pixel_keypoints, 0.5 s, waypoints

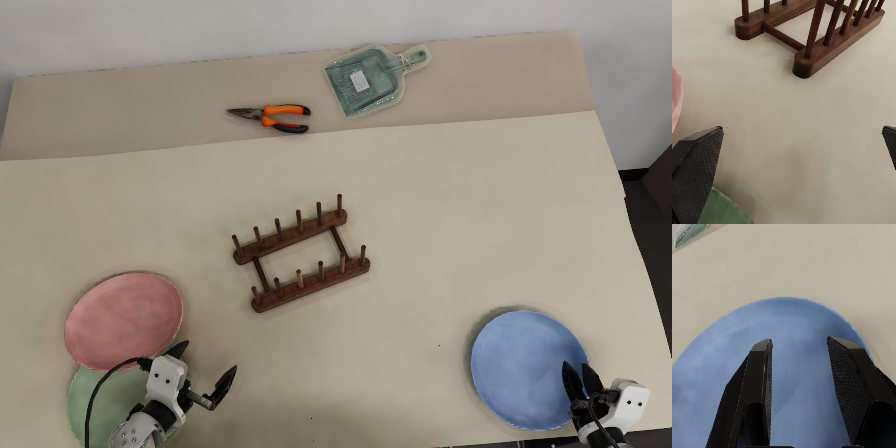R 368 225 941, -9 -69 72, 93 20 32, 30. L -200 211 958, 47 -55 70, 88 36 -31, 84. Camera 1015, 0 -41 -91

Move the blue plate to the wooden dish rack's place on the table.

R796856489762739492783753491
